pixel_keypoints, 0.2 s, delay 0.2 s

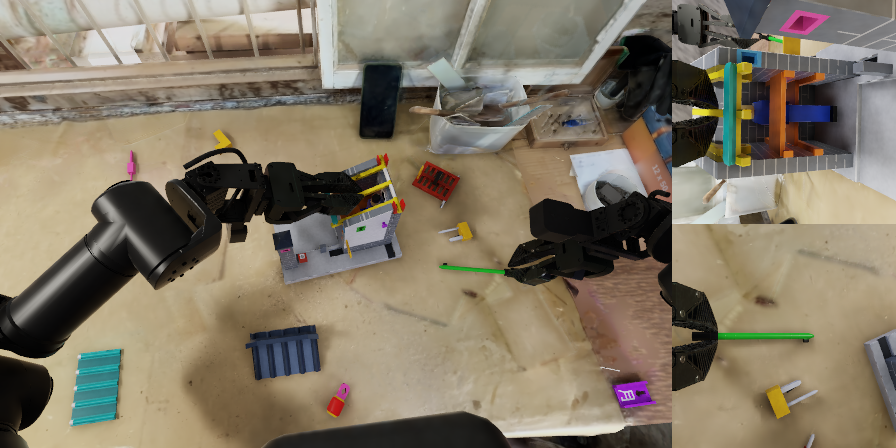R 327 81 686, -28 33 90, 14 -91 38, 9. L 39 -52 639, 88 -4 47, -25 -89 39, 7. Camera 718, 0 -40 -91

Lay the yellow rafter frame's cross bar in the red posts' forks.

R735546517678579513677561510 L457455500522447497524462502
